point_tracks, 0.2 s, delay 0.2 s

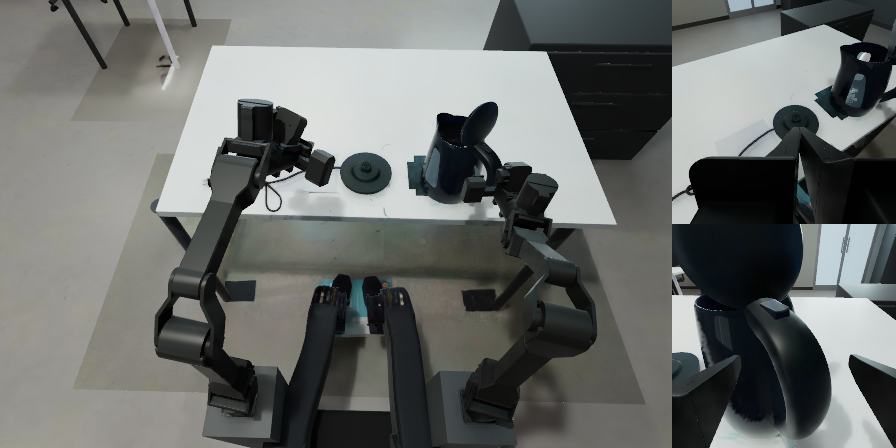R 377 -130 933, -6 -71 70, 100 -5 3, 84. L -55 -162 806, 49 -34 81, 83 48 -30, 0. Camera 900, -1 -53 -85
0: (512.3, 203.6, 0.849)
1: (472.2, 170.8, 0.931)
2: (514.8, 168.9, 0.935)
10: (273.8, 157.3, 0.710)
11: (313.3, 147.9, 0.803)
12: (305.5, 143.8, 0.809)

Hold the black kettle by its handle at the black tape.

0: (514.3, 203.9, 0.849)
1: (472.2, 171.0, 0.928)
2: (514.8, 166.9, 0.932)
